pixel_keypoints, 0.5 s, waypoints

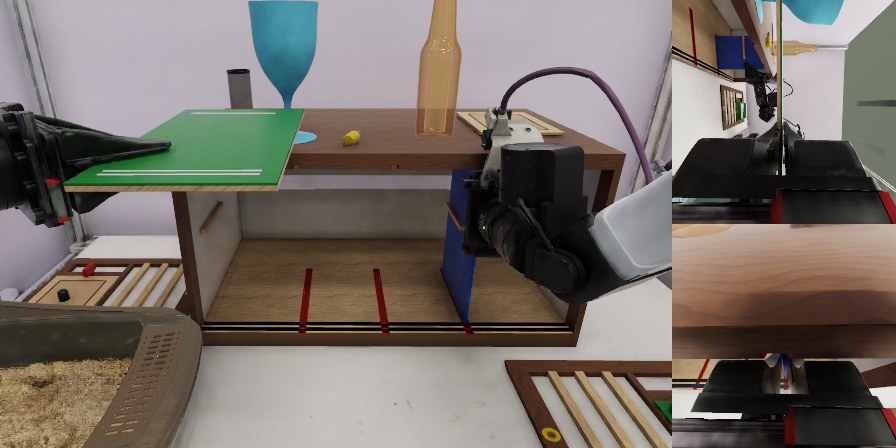R 190 3 630, 0 -28 96, 100 0 0, 6. L -149 -56 367, 71 -29 64, -1 -91 -41, 6. Camera 425, 0 -92 -40

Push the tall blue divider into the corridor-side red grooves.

R667548500622503500653503500 L139450500314376504317413497
